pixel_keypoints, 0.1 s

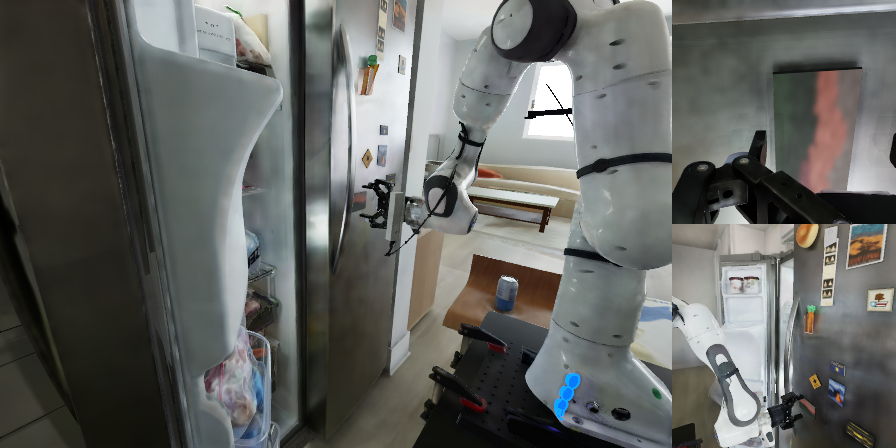R 82 -74 1036, -80 -20 57, 6 -97 -25, 88. Camera 1241, 3 -95 -30

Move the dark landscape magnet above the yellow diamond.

R555476512521489511524444512
